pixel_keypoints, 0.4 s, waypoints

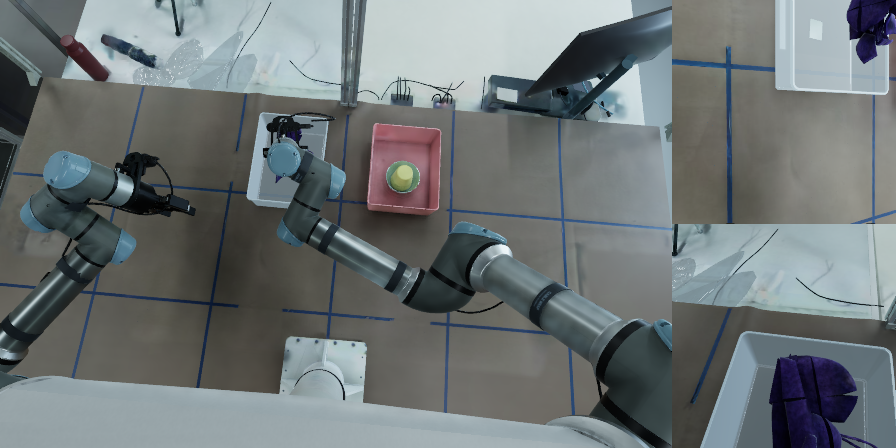R -153 -227 1172, -12 -26 96, 99 -7 11, 11. L -416 -31 1031, 42 26 87, 90 -2 -43, 87. Camera 1313, 0 -24 -97

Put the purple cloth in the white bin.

R453418587450412580456412579 L309462500363482498332484502
